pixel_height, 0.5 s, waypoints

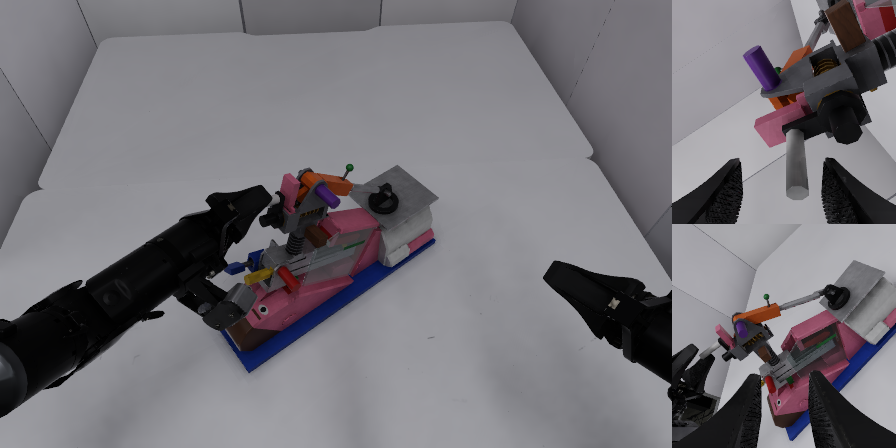R 216 367 235, -55 28 79, 65 74 19, 25. L -98 406 361, 59 16 79, -51 83 22, 42. Camera 688, 0 77 64, 100 0 0

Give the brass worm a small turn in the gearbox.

R568280321500500500500 L205224301496492486499
